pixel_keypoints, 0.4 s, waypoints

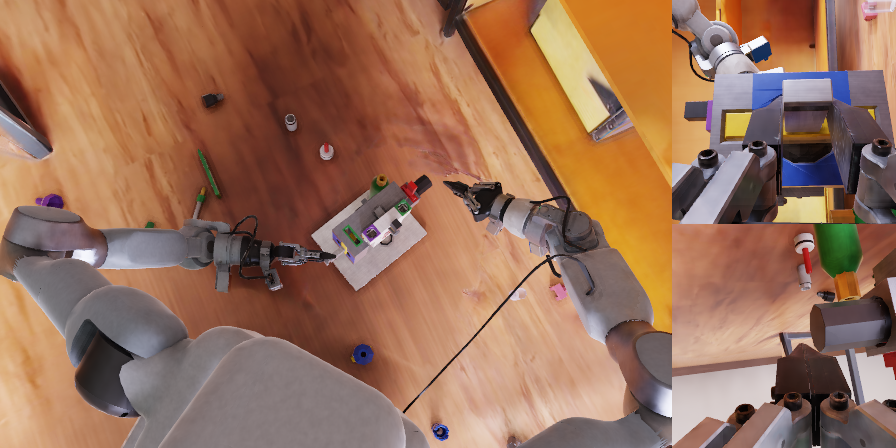R 239 -87 1232, -70 -40 59, -64 72 -27, 0. L -11 71 1217, 100 6 -1, -1 19 98, 22. Camera 1427, 0 -21 -98

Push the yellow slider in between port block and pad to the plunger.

R657472500 L445536502501542493501540511
